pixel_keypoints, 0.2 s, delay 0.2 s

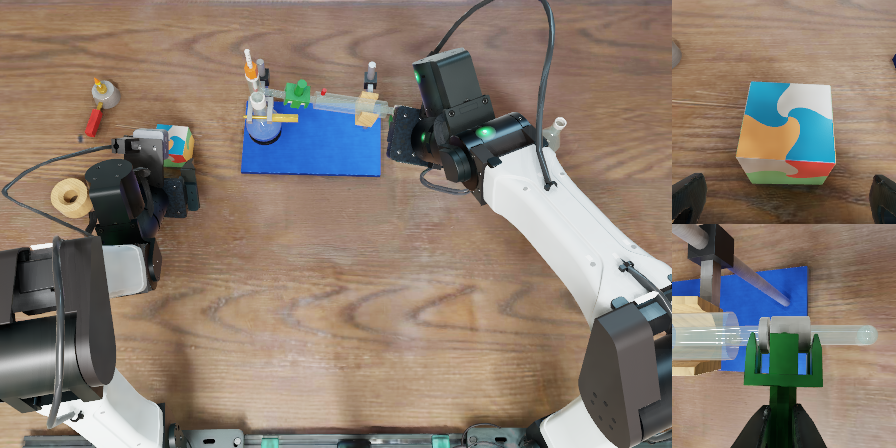R 96 -121 829, -26 -19 94, 95 14 29, 11. L -262 -90 927, 3 -62 79, 100 4 0, 78. Camera 906, 1 -32 -95

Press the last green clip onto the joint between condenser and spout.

R607362508563352509576356505 L308482500360414500299410500
